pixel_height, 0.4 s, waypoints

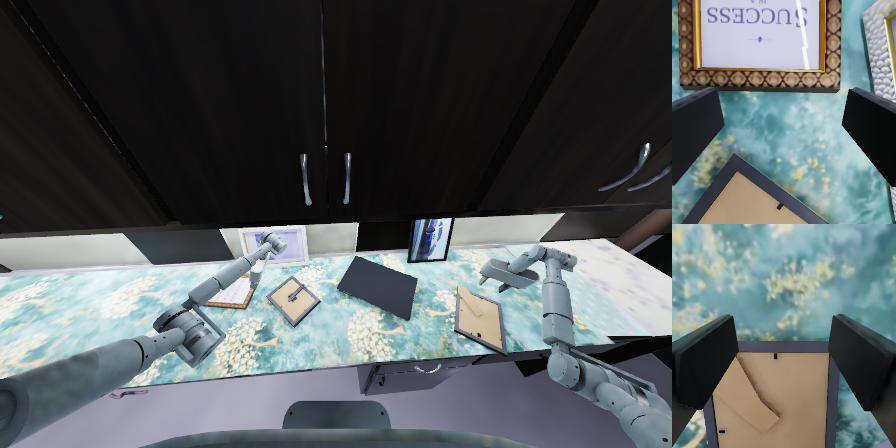R 712 771 488, 13 97 20, 87 -1 -50, 68. L -381 780 535, -37 93 3, 8 0 100, 88. Base. Camera 858, 0 64 77, 100 0 0

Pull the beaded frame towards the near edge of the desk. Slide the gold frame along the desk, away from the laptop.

R490286083500500500499 L258278075500499496500 B500500500
